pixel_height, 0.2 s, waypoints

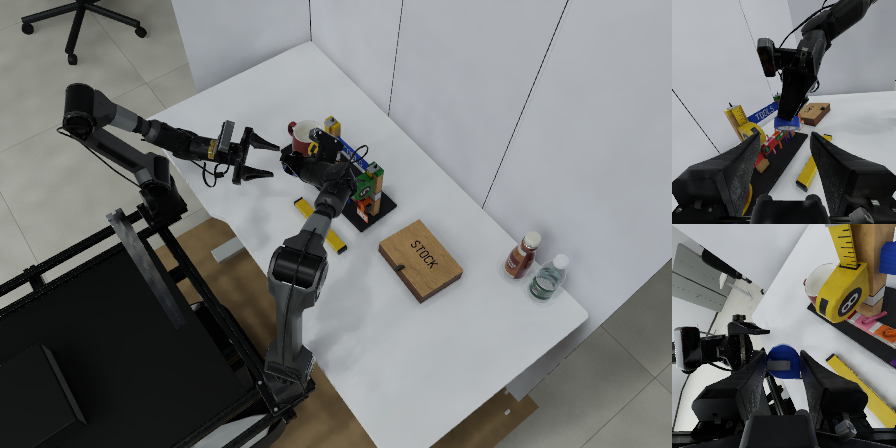R -95 1098 843, -52 57 64, 75 66 2, 41. L -152 1105 859, 98 5 -18, -19 28 -94, 62. Camera 1291, 0 85 52, 100 0 0

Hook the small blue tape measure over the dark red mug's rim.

R294164193500500500459 L271162187499502499501
